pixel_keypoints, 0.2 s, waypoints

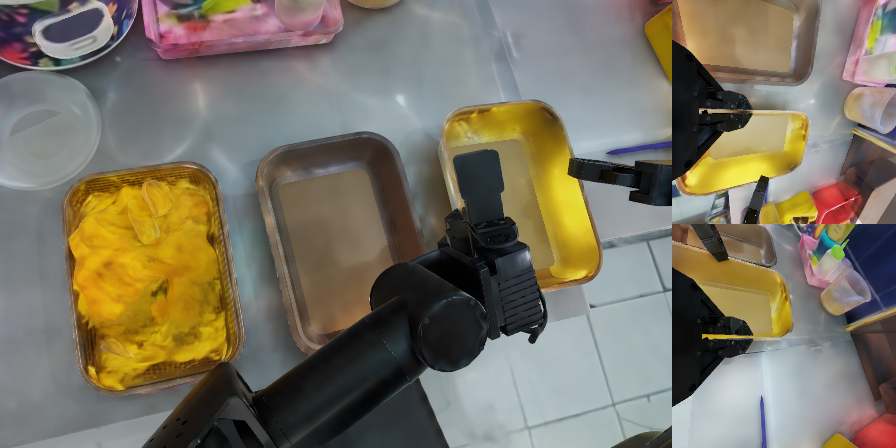R 369 -86 875, -47 -22 85, 88 -6 47, 5. L 182 -8 823, 3 -27 96, 97 -21 -9, 5. Camera 861, 17 -23 -96

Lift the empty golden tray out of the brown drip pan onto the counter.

R808439517731421516740421513 L640531518628491516615496515
